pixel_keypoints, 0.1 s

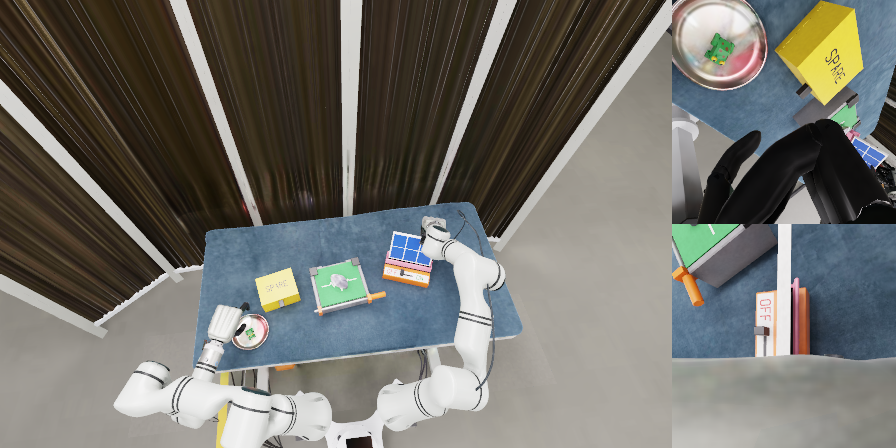R 314 66 1294, -44 63 65, 24 -61 75, 8, tips -15 100 102, -34 110 130, -30 86 77, -42 85 60, -61 80 54. L -296 307 1153, 50 15 85, 23 -97 3, 44, tips 12 90 118, 34 126 143, 31 83 84, 45 84 68, 61 80 58. Camera 1296, -3 -55 -83

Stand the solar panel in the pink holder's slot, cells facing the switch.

R605496500585528503585524497i500500500m500500500 L378648506408623505405657505l500500500
